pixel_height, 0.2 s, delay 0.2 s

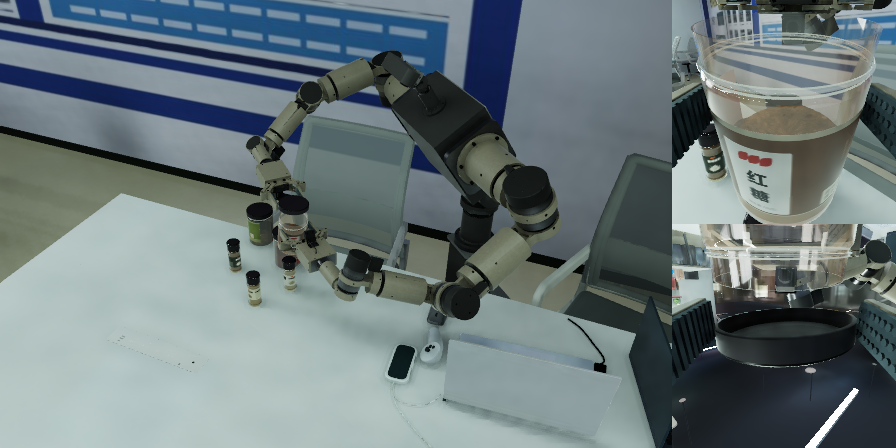R -127 993 1549, 41 13 -90, 91 0 41, 73. L -117 1052 1519, -46 0 89, 89 0 46, 76. Camera 1276, 0 56 83, 100 0 0

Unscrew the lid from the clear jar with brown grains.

R291204283500500500459 L295233220499495499463
